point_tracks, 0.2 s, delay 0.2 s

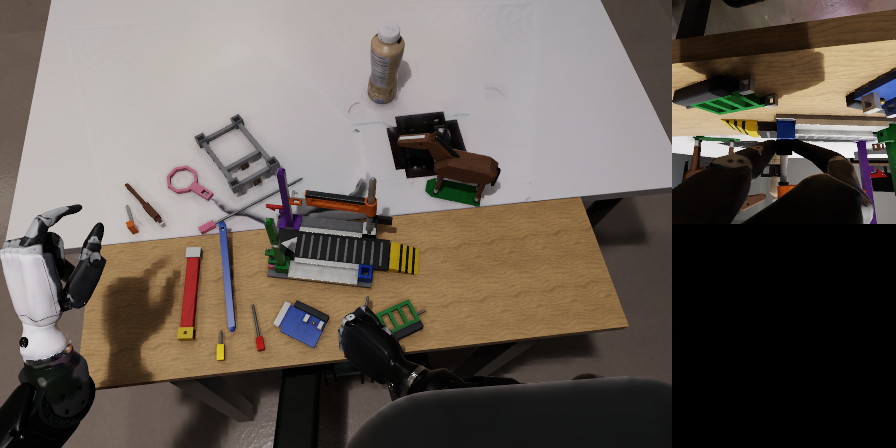R 47 155 840, 6 -42 90, -100 -6 4, 11, tips -1 98 169, -1 133 177, -14 100 120, -32 100 120, -50 102 118. L -300 -7 618, 54 -76 36, -53 -64 -56, 25, tips -1 100 164, -4 143 174, 7 102 116, 26 106 115, 44 111 111. Camera 872, 0 -45 -90
0: (363.5, 368.3, 0.731)
1: (373.9, 319.3, 0.839)
2: (355.3, 318.1, 0.840)
3: (-0.001, 0.098, 0.169)
4: (-0.001, 0.133, 0.177)
5: (-0.014, 0.100, 0.120)
6: (-0.032, 0.100, 0.120)
7: (-0.050, 0.102, 0.118)
10: (11.5, 299.2, 0.575)
11: (72.8, 206.2, 0.605)
12: (102.4, 230.1, 0.630)
13: (-0.001, 0.100, 0.164)
14: (-0.004, 0.143, 0.174)
15: (0.007, 0.102, 0.116)
16: (0.026, 0.106, 0.115)
17: (0.044, 0.111, 0.111)

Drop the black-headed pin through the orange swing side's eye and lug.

0: (370.8, 303.0, 0.708)
1: (381.7, 272.1, 0.821)
2: (369.3, 270.5, 0.823)
6: (-0.032, 0.100, 0.119)
10: (11.6, 299.1, 0.575)
11: (70.9, 204.6, 0.603)
12: (104.2, 231.5, 0.632)
14: (-0.004, 0.142, 0.174)
